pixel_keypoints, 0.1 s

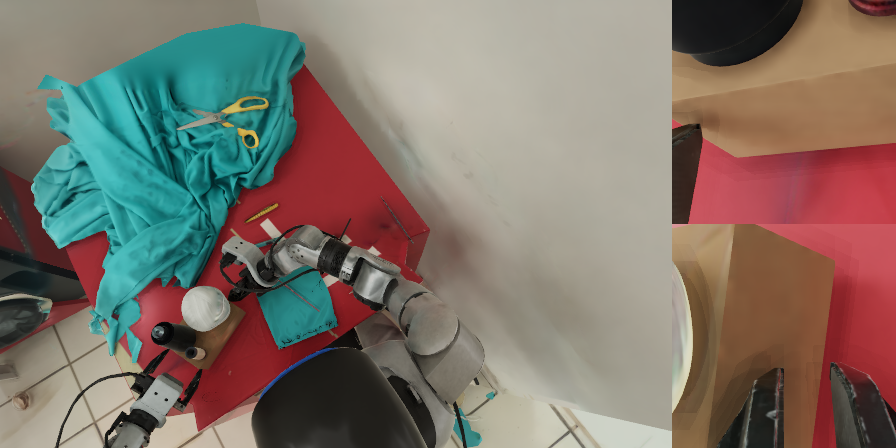R -208 143 812, -72 50 48, 28 -42 87, 13. L -293 265 764, 28 -57 77, 80 58 14, 65. Camera 855, 0 -29 -96

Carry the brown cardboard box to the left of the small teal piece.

R432573504389623495398606502 L307795509365723509330690509
